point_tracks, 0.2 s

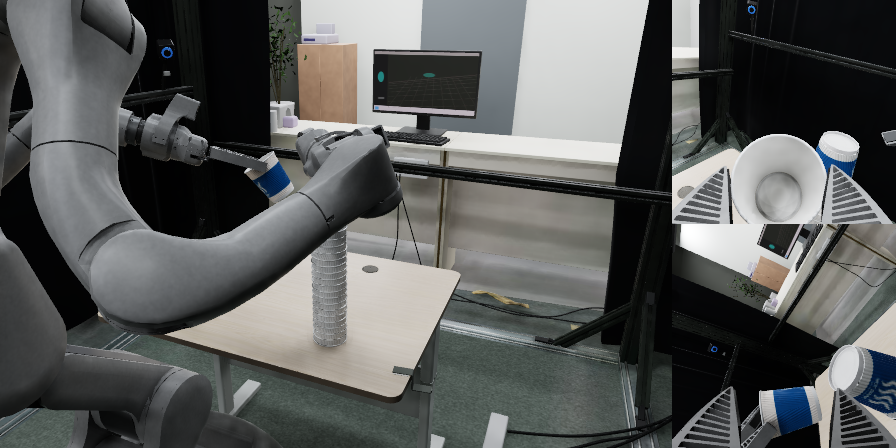R -43 -122 1002, -19 -13 97, 40 89 19, 81. L -165 -127 1137, 94 24 24, 20 17 -96, 82. Camera 682, -1 -93 -36
0: (323.6, 159.7, 0.885)
1: (302.1, 134.2, 0.992)
2: (324.2, 183.6, 1.011)
10: (202.6, 148.9, 1.108)
11: (260.2, 166.1, 1.088)
12: (257.4, 163.1, 1.186)

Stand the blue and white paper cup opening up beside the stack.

0: (325.4, 162.0, 0.885)
1: (301.4, 137.1, 0.992)
2: (329.1, 184.7, 1.013)
10: (206.7, 159.1, 1.120)
11: (262.8, 181.5, 1.107)
12: (258.3, 176.2, 1.202)
